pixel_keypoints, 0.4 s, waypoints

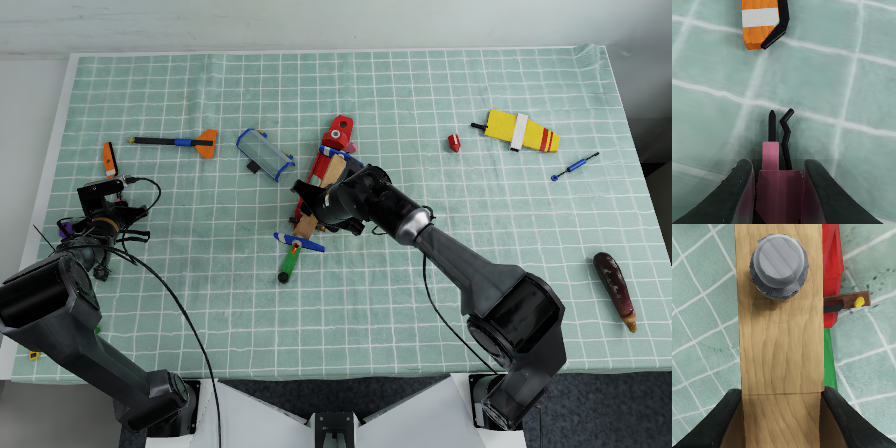R -41 -20 847, -38 12 92, 79 55 26, 30. L -478 -38 993, -19 -38 91, 96 -25 10, 19. Camera 928, 0 -36 -93

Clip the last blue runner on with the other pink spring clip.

R503468500471476502486492498 L267502485289469486276474487
